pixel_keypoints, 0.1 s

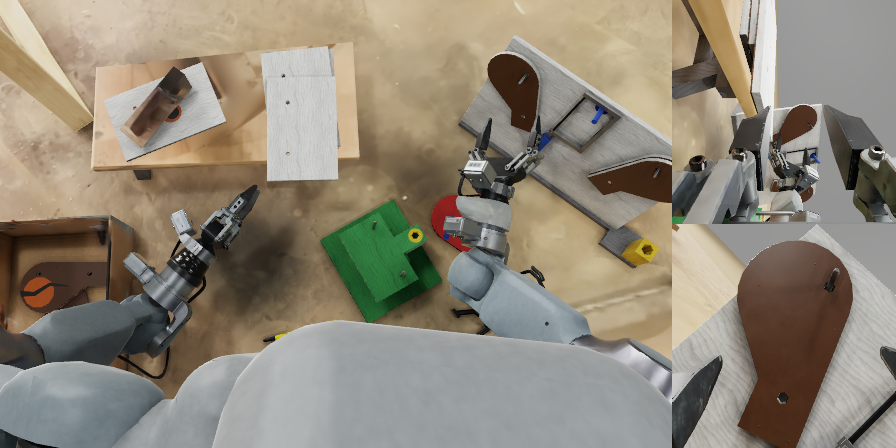R 318 -191 1072, 26 -96 8, 62 10 -78, 100. L -146 -55 1057, 63 -76 16, 0 -20 -98, 34. Camera 1190, 0 -20 -98

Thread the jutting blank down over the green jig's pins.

R661437500648343502707339498 L379523525422443528425454522
